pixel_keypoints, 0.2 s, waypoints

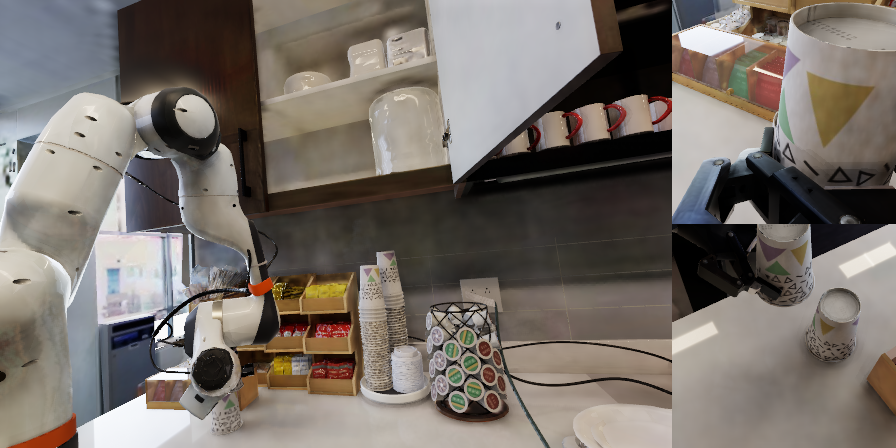R -291 401 868, -24 44 87, 95 -7 30, 78. Camera 449, -10 -99 9

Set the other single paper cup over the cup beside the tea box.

R385704583368715573408704573
